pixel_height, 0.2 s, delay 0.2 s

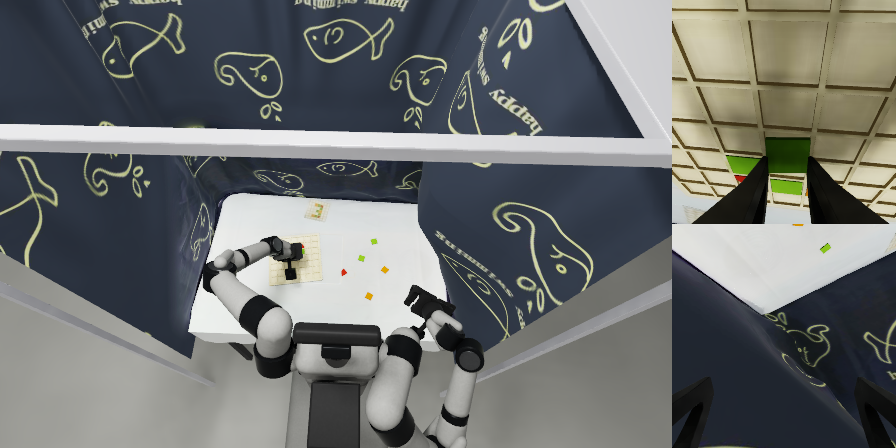R 262 1018 377, 4 66 75, -87 -35 35, 89. L -186 1315 662, 8 95 31, -99 11 -8, 24. Camera 1337, -1 85 53, 100 1 0

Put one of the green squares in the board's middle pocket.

R426295319500500500499 L293257020499500501494
